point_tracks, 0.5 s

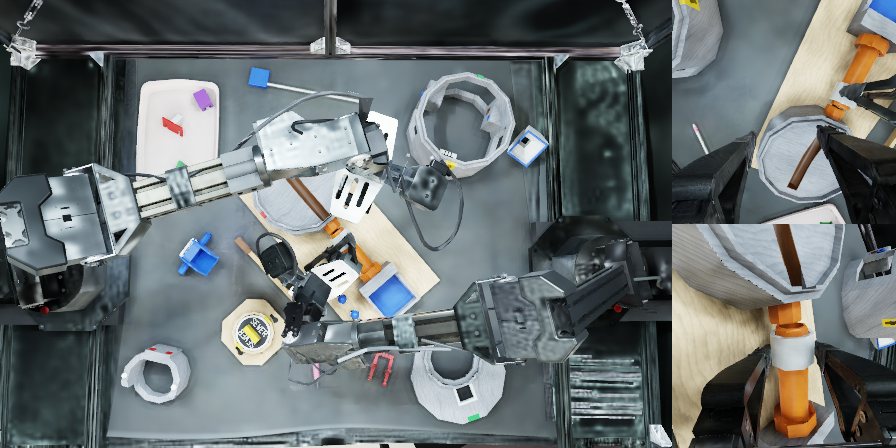R 10 35 799, 28 -67 69, 62 -42 -66, 37. L 45 -69 694, 15 12 98, -37 93 -6, 52. Camera 846, 2 -10 -99
0: (321.2, 295.1, 0.716)
1: (331.9, 249.6, 0.818)
2: (351.8, 237.1, 0.780)
10: (357.4, 160.1, 0.576)
11: (356.6, 201.2, 0.692)
12: (373.4, 158.7, 0.696)

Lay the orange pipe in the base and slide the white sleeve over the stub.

0: (318.7, 291.7, 0.719)
1: (338.2, 245.7, 0.812)
2: (344.7, 240.9, 0.798)
10: (357.4, 160.1, 0.576)
11: (356.5, 201.4, 0.692)
12: (373.4, 158.5, 0.696)
